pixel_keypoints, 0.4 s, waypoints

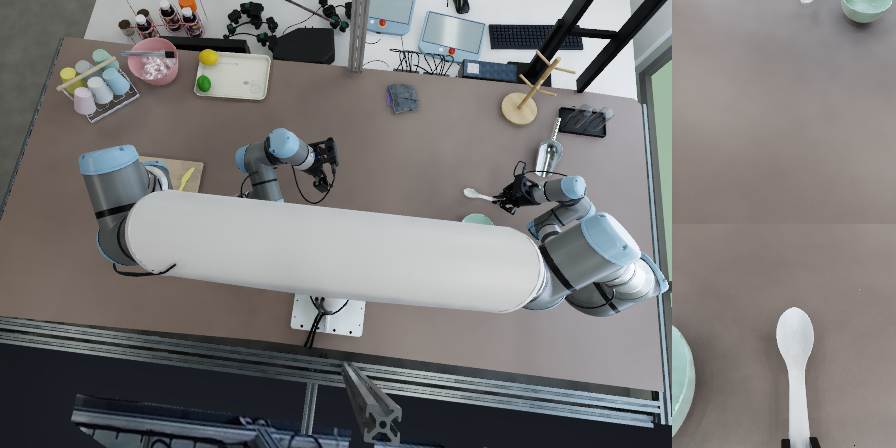R 627 -93 1675, -55 7 83, 28 -92 26, 16. L -24 -164 1416, 41 19 89, 14 95 -26, 87. Camera 1624, 1 -27 -96

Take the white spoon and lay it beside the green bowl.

R691463499662471501663464498 L476409500495451499491402501
